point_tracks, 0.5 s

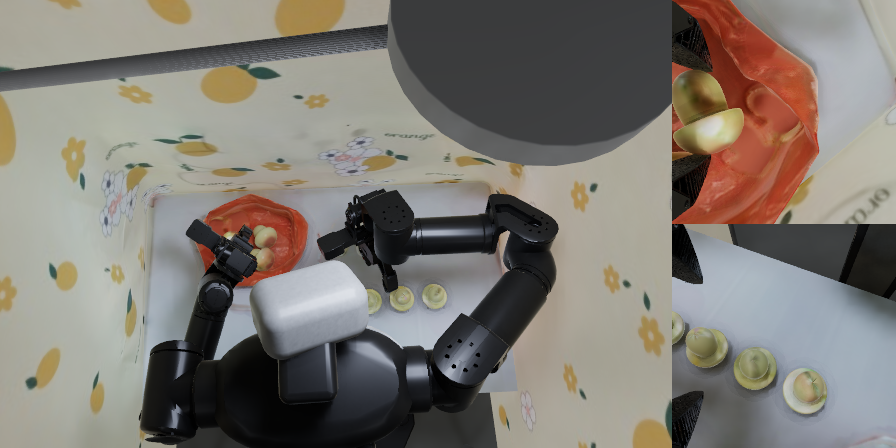R 106 139 1211, 12 68 72, -42 -62 66, 92. L -284 57 1356, -24 -11 96, 58 -81 5, 72. Camera 1377, -1 -30 -95
0: (375.8, 249.1, 1.124)
1: (390.2, 296.6, 1.174)
2: (368.4, 264.8, 1.248)
10: (235.2, 251.7, 1.240)
11: (243.1, 230.9, 1.358)
12: (223.6, 258.0, 1.354)

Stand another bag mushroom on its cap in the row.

0: (375.8, 249.1, 1.124)
1: (390.1, 296.6, 1.174)
2: (368.4, 264.8, 1.248)
10: (231.3, 258.9, 1.221)
11: (242.1, 240.2, 1.340)
12: (225.0, 262.9, 1.338)
